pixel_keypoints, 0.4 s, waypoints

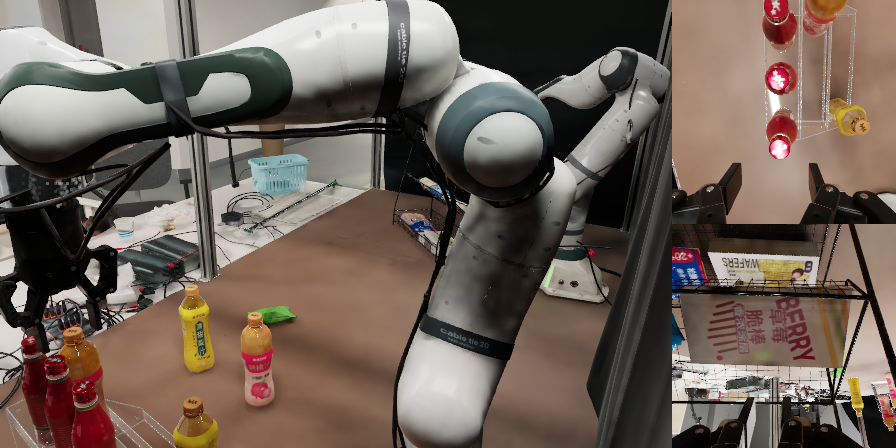R 452 -135 1813, -81 58 -5, 29 33 -90, 24. L -330 135 631, 2 94 34, 65 -27 71, 60. Camera 762, 0 -94 -35

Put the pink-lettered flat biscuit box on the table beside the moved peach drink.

R650415505622441503626445508 L216529500265644498204682503
